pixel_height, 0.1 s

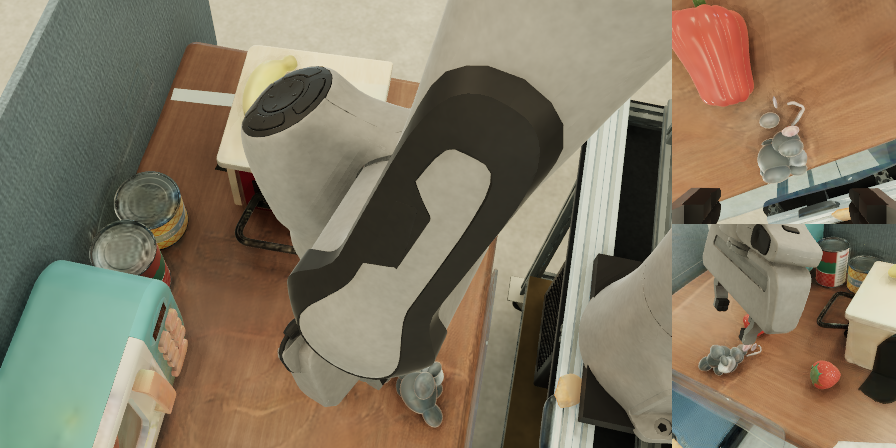R 60 708 239, 33 90 -28, 64 0 77, 70. Camera 796, 0 89 45, 100 0 0

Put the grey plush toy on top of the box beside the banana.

R401341082500500499501
